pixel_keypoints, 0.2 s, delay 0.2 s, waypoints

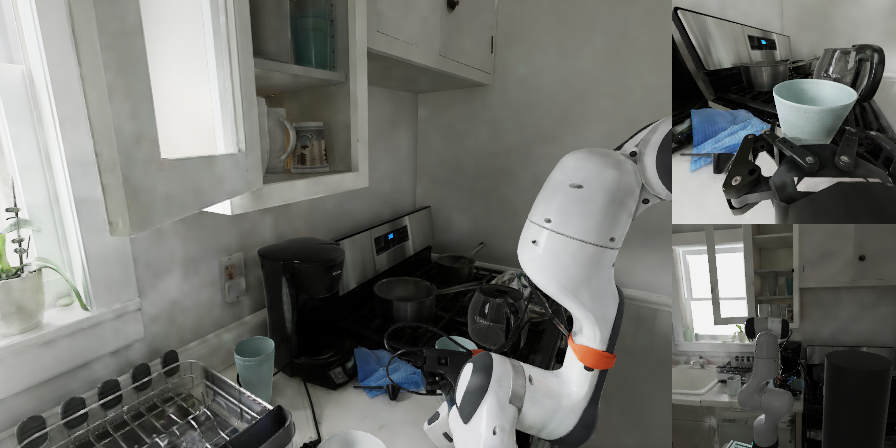R 269 332 823, 15 -2 99, 99 1 -15, 88. Camera 579, -3 -97 -22

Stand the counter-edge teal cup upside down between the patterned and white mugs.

R626754501591714501639719501
